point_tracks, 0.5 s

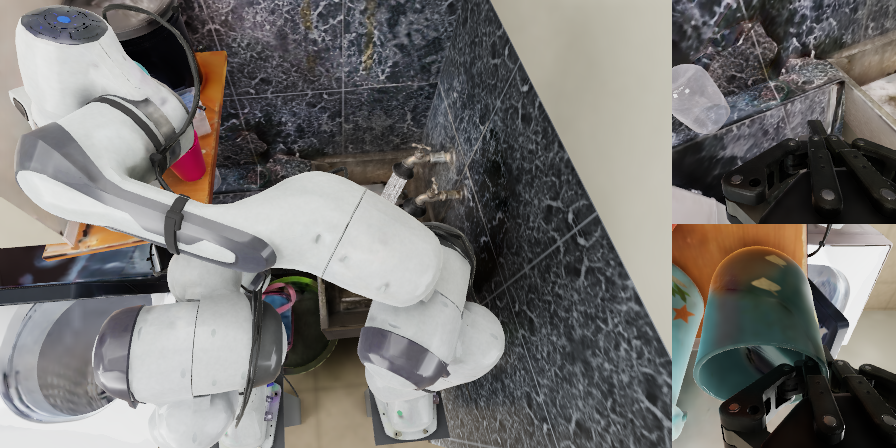R -412 -29 602, -45 47 76, 9 87 -49, 10. L -285 -5 1086, 12 -54 83, 96 29 5, 1. Camera 1313, -1 -47 -88
0: (84.3, 163.7, 0.510)
1: (92.6, 199.0, 0.609)
2: (88.2, 214.2, 0.594)
10: (227.3, 245.8, 0.986)
11: (245.2, 223.3, 1.086)
12: (238.6, 221.3, 1.085)

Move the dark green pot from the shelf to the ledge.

0: (80.0, 152.7, 0.475)
1: (88.0, 193.7, 0.571)
2: (84.9, 204.5, 0.561)
10: (227.3, 245.9, 0.986)
11: (245.1, 223.3, 1.086)
12: (238.7, 221.4, 1.085)
